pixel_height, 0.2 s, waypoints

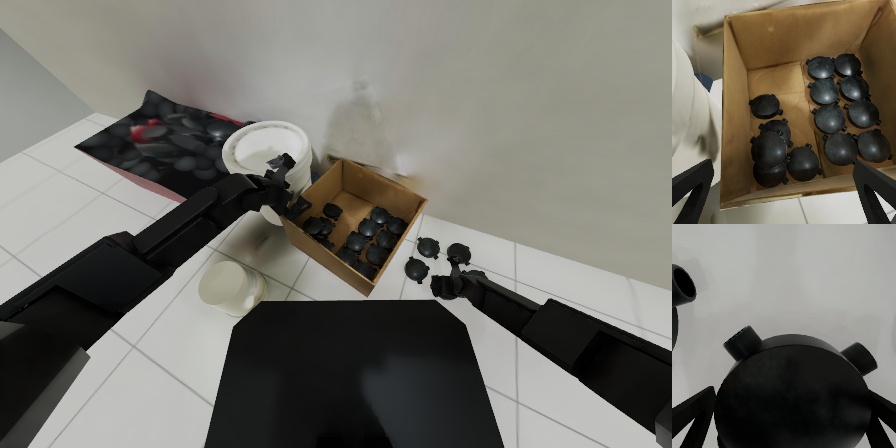R 417 768 159, 5 99 16, 99 -3 -13, 99. L -118 425 347, 50 70 51, 70 1 -71, 99. Base. Camera 798, -1 86 51, 100 1 0

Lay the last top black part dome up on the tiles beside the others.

R448286044500499499501 L297196372500500500501
